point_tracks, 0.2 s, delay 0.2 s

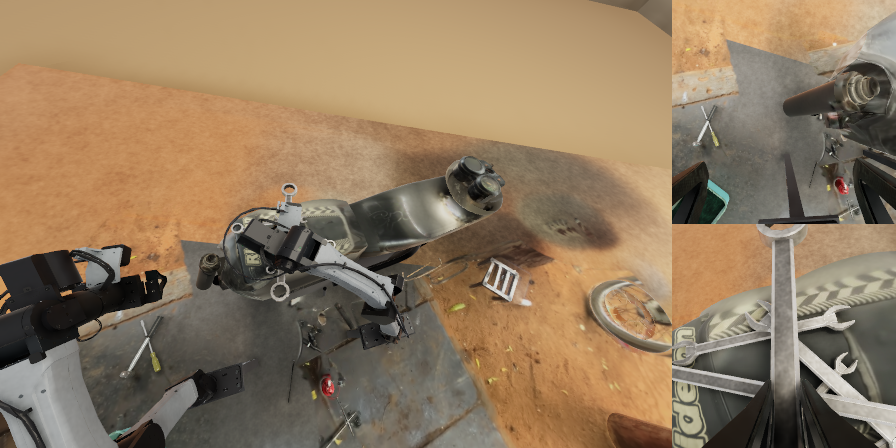R -147 25 640, -21 -24 95, 97 10 24, 20. L -469 144 519, -22 0 98, 96 -16 21, 98. Camera 643, 13 -46 -88
0: (285.4, 246.2, 0.526)
1: (278.6, 231.8, 0.635)
2: (292.7, 233.0, 0.645)
10: (94.6, 302.3, 0.402)
11: (166.3, 279.3, 0.531)
12: (108.6, 290.3, 0.506)

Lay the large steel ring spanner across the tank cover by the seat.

0: (287.2, 245.6, 0.517)
1: (283.0, 230.7, 0.627)
2: (290.1, 231.3, 0.633)
